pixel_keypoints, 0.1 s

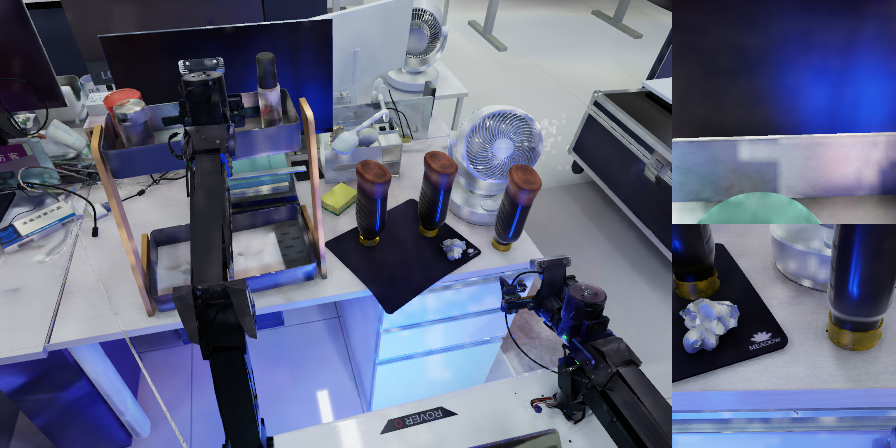R 399 116 989, -21 -46 86, 98 -12 17, 88. L -235 -225 882, -24 -47 85, 97 -16 18, 40. Camera 867, 0 -73 -69

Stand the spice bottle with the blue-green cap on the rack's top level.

R719633500 L379357502383326496373328505
